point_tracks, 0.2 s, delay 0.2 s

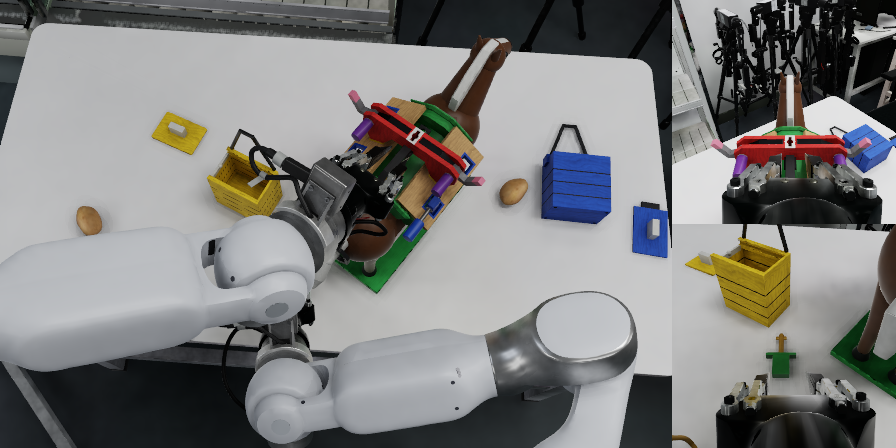R -86 93 1067, -9 -40 91, 99 -10 5, 41. L 77 -87 856, 50 -44 74, 79 58 -19, 25. Camera 1081, 0 -35 -94
0: (283.5, 321.6, 0.958)
1: (263.4, 283.4, 1.065)
2: (301.1, 279.6, 1.068)
10: (350.7, 194.5, 0.767)
11: (410.3, 166.2, 0.852)
12: (381.8, 146.4, 0.860)

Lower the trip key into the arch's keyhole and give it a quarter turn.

0: (274.2, 317.0, 0.964)
1: (257.9, 280.6, 1.074)
2: (295.9, 278.0, 1.075)
10: (350.5, 194.6, 0.767)
11: (410.6, 166.6, 0.852)
12: (381.2, 146.1, 0.861)
